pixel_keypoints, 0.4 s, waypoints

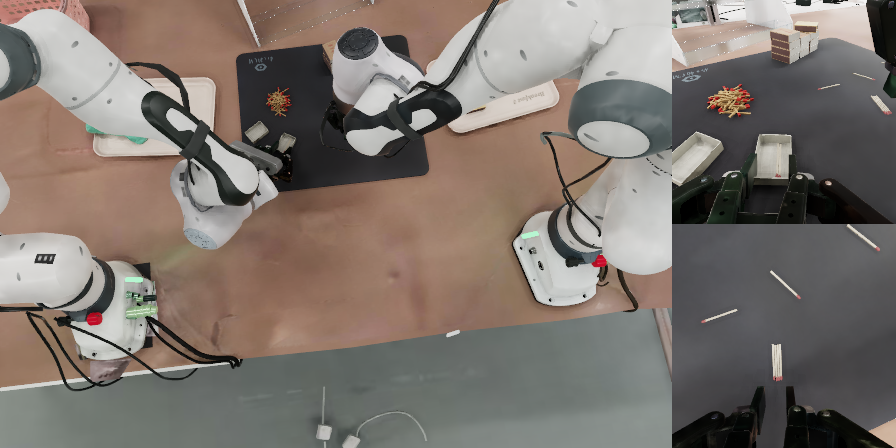R 39 -216 1075, 1 25 97, 94 33 -9, 24. L -136 -189 1105, 38 -63 67, 90 42 -11, 32. Camera 1040, -1 -25 -97

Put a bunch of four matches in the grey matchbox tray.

R520330541513362536525368537 L423428500455394500438384500
